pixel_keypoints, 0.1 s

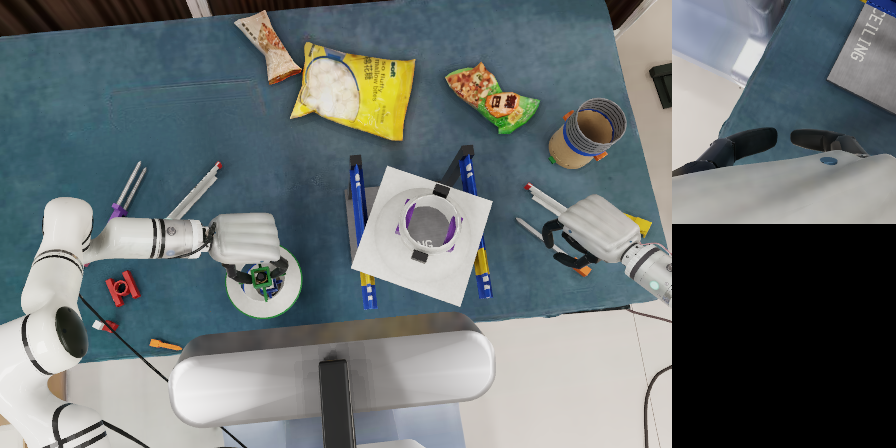R 364 46 964, -36 42 83, -54 -82 19, 11, tips 3 103 112, -13 116 144, -18 69 92, -34 75 80, -50 77 69. L -125 89 956, 10 68 73, 98 -19 4, 29, tips -1 97 119, 17 124 146, 20 69 88, 37 74 78, 53 78 69. Camera 1119, 0 -23 -97

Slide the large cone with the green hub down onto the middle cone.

R768495500721554499708527500t500500499i500499500 L410508508432578507420582508t500500500i500500500
